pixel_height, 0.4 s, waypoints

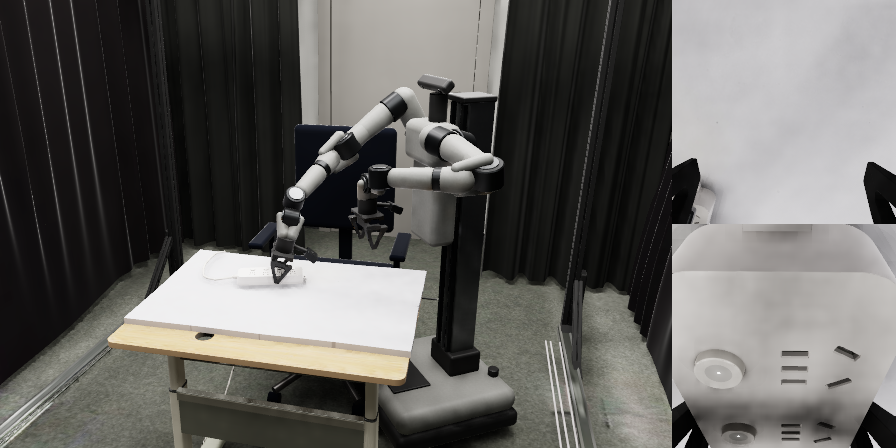R -185 793 1702, -25 97 1, 7 2 -100, 69. L 94 652 1646, 2 100 1, 37 0 -93, 89. Camera 816, 0 34 94, 100 0 0

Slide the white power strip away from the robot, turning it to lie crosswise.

R278277025498498500459 L368240164500500500499
